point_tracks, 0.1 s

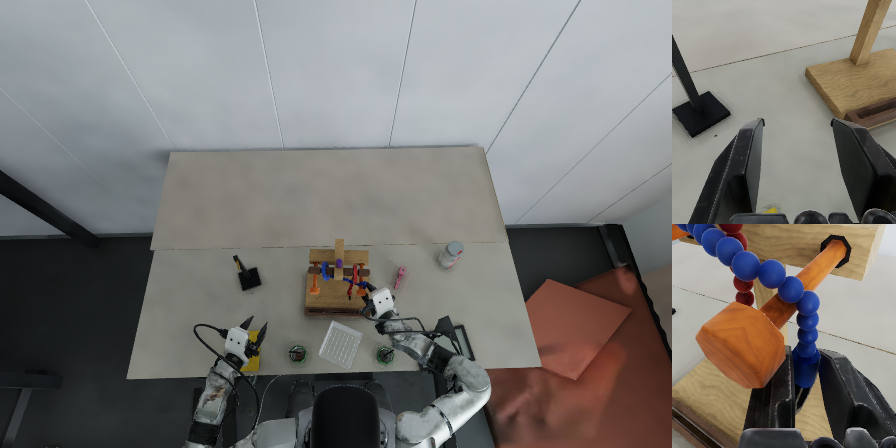R 76 173 985, -47 -64 61, 88 -42 23, 13. L -206 264 952, 36 -62 70, 92 35 -17, 37. Camera 1104, 1 -44 -90
0: (387.8, 321.6, 0.912)
1: (358.4, 289.4, 0.981)
2: (368.7, 283.8, 0.989)
10: (233.3, 363.1, 0.868)
11: (268.2, 327.3, 0.947)
12: (249.4, 318.8, 0.957)

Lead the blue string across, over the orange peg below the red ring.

0: (386.9, 322.1, 0.921)
1: (360.3, 289.0, 0.993)
2: (366.5, 285.7, 0.998)
10: (233.3, 363.1, 0.868)
11: (268.4, 327.3, 0.947)
12: (249.2, 318.7, 0.957)
